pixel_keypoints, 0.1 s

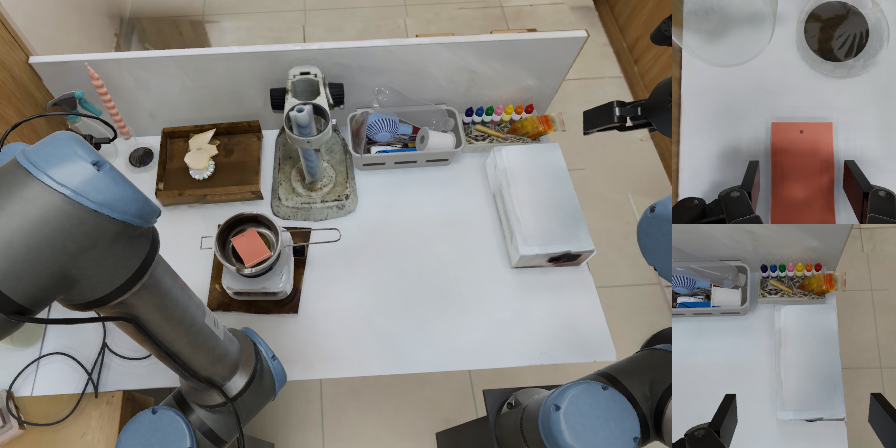R 392 -135 680, -3 0 100, 100 -4 3, 87. L -490 -61 1062, 1 9 100, 100 -3 0, 59. Camera 954, -1 -44 -90

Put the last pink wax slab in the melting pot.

R842325500740358500819353500 L248445502296458502258460502
